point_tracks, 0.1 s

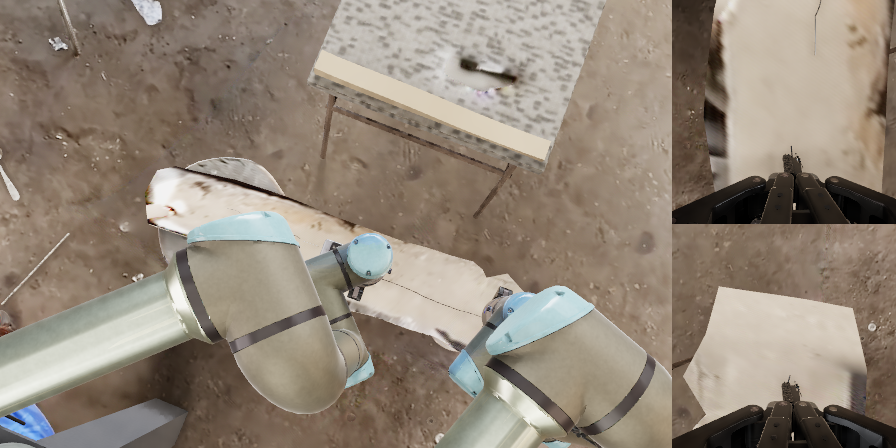R 312 195 1492, 0 15 99, -35 93 -14, 0. L 56 100 1505, 0 15 99, 34 -93 14, 1. Camera 1922, 0 -15 -99
0: (501.4, 317.8, 1.373)
1: (489.9, 314.7, 1.493)
2: (486.7, 324.2, 1.490)
10: (365.3, 267.2, 1.387)
11: (364.7, 267.7, 1.507)
12: (361.3, 277.2, 1.504)

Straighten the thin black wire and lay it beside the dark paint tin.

0: (503.0, 319.7, 1.375)
1: (491.3, 316.7, 1.495)
2: (488.2, 326.0, 1.492)
10: (367.4, 268.0, 1.387)
11: (366.5, 268.8, 1.507)
12: (363.2, 277.9, 1.504)
